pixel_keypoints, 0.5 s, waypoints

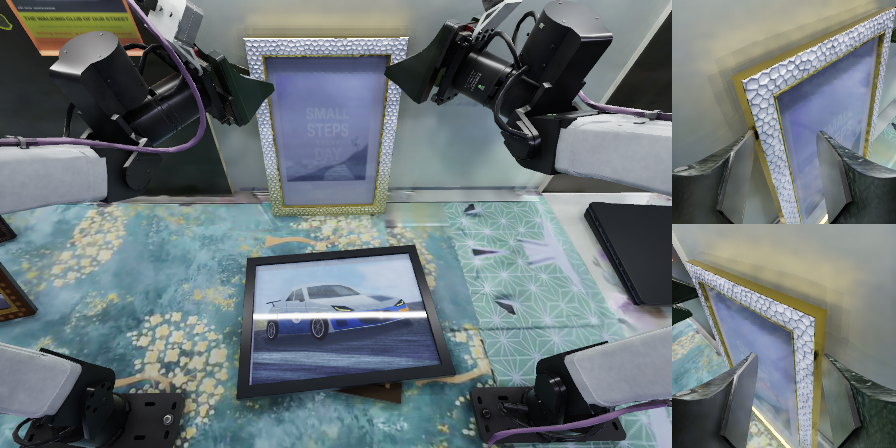R 103 -237 493, -72 -61 34, 66 -45 60, 51. L -125 -220 498, 67 -66 34, 74 56 -38, 51. Camera 548, 1 -63 -78

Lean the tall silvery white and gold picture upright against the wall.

R629323500546277491567266494 L359348506441306501415278504
